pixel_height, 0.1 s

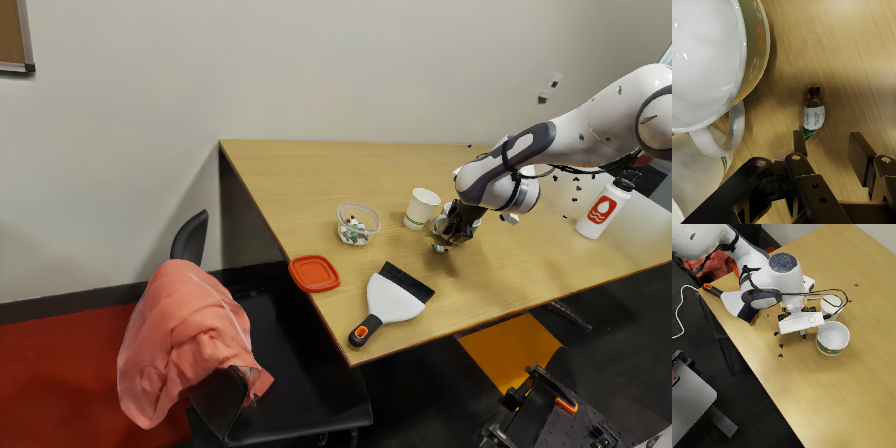R 506 598 928, -1 98 20, 4 20 -98, 37. Camera 666, 16 56 81, 96 -28 0

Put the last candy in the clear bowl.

R443244038498502500501
